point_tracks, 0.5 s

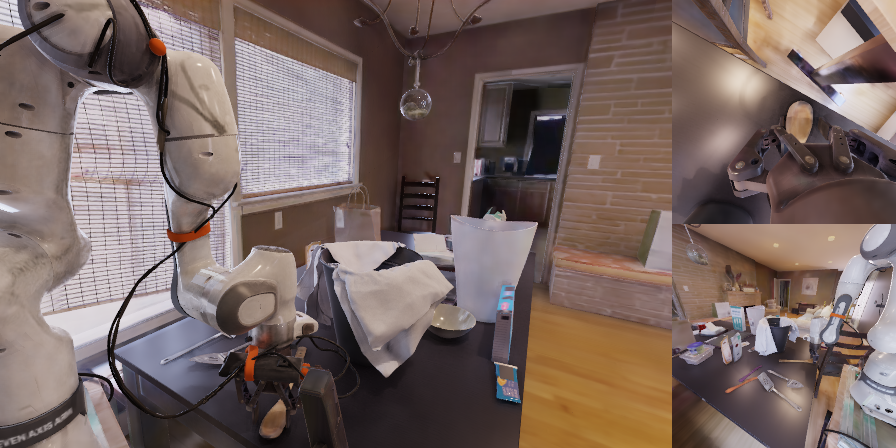R -126 386 644, -3 99 13, -100 -4 7, 62. Camera 537, 2 -98 -21
0: (271.7, 363.0, 0.628)
1: (292.4, 421.6, 0.641)
2: (251.3, 418.2, 0.647)

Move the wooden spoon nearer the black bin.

0: (274.2, 366.3, 0.634)
1: (289.7, 424.5, 0.646)
2: (258.4, 421.5, 0.652)
